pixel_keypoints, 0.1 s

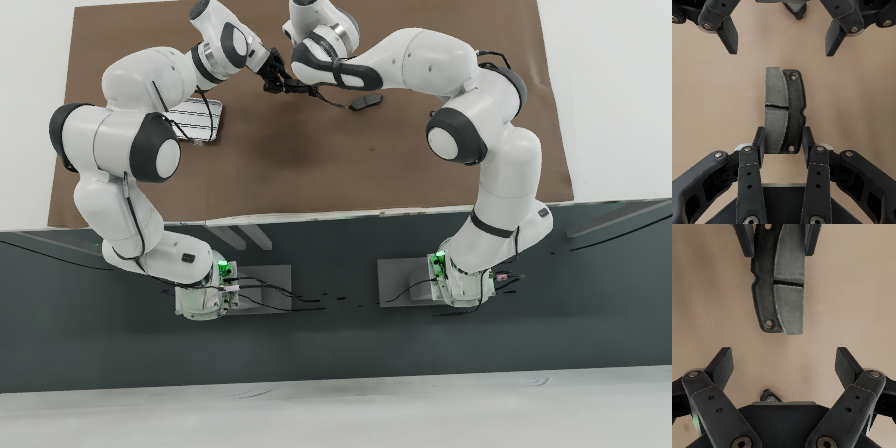R -60 -430 1208, 2 23 97, 7 -97 23, 87. L -150 -430 1219, 51 23 83, -5 97 -24, 40. Camera 1162, -1 -24 -97

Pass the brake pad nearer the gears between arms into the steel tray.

R488258501488321499490270502 L410265490437301495438292488
